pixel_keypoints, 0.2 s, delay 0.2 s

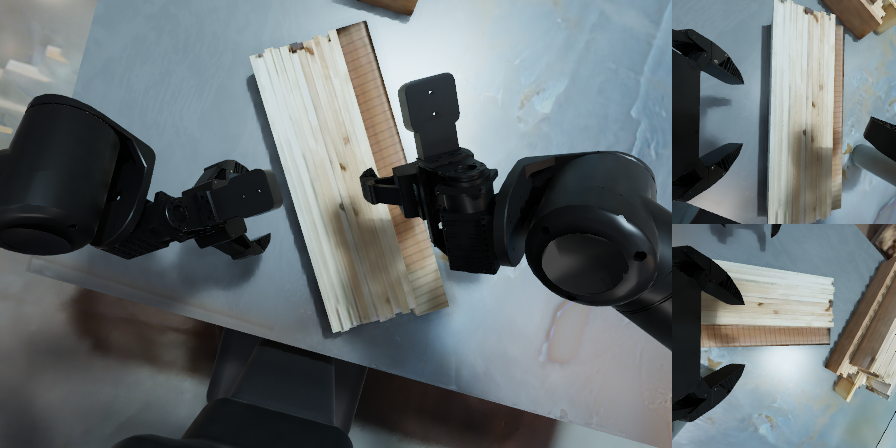R 99 -89 547, -12 -36 93, 96 -29 1, 94. L -127 -30 609, 32 -13 94, 29 96 4, 94. Camera 688, 2 3 -100

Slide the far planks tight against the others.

R594442500530427500601396500 L374486477431523482410423481
